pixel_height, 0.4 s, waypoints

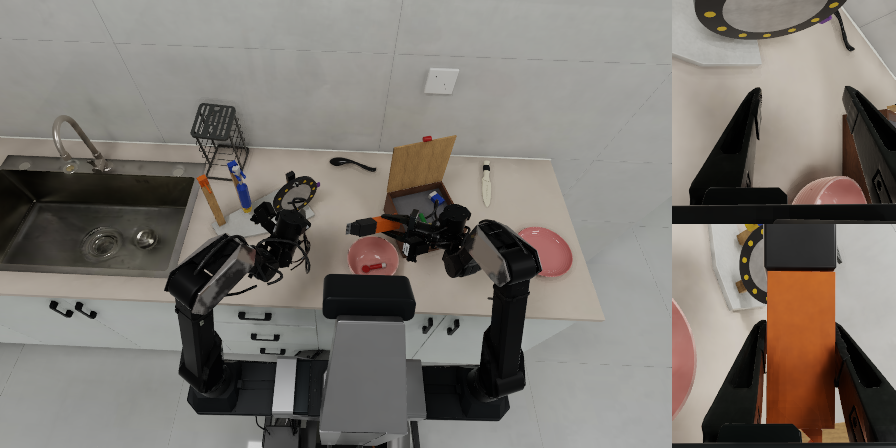R 144 855 539, -93 10 34, 8 -87 49, 34. L -95 873 563, 11 48 87, 71 -65 27, 47. Camera 1051, 1 85 53, 100 -2 0

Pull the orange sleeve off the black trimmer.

R385224192498500500466 L311216176494515470501
